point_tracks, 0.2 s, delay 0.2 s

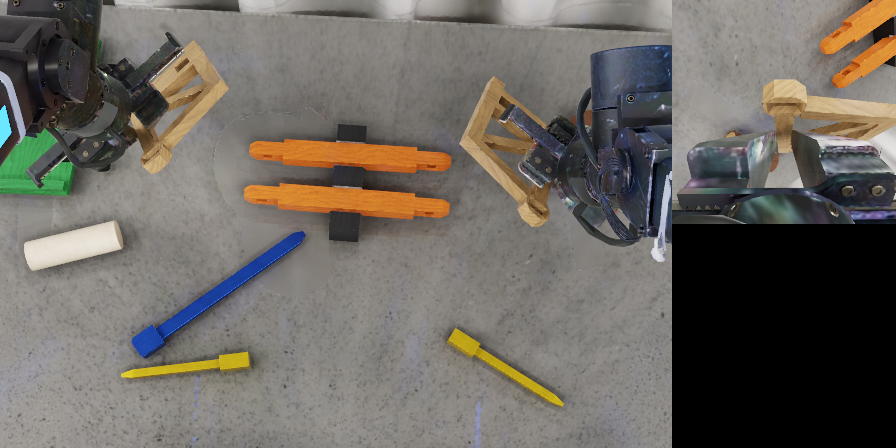R 202 -47 814, -12 -5 99, -78 -61 -13, 14. L -185 -91 813, 14 6 99, -75 66 7, 14. Camera 834, 0 -35 -94
0: (604.1, 173.3, 0.695)
1: (563.2, 185.4, 0.816)
2: (536.1, 163.2, 0.812)
10: (85.0, 101.8, 0.694)
11: (126.8, 139.7, 0.814)
12: (153.1, 116.0, 0.812)

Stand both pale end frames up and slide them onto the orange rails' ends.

0: (614.3, 166.9, 0.683)
1: (548.7, 194.2, 0.800)
2: (536.4, 176.8, 0.799)
10: (76.2, 97.4, 0.696)
11: (145.0, 151.8, 0.807)
12: (157.1, 134.2, 0.807)
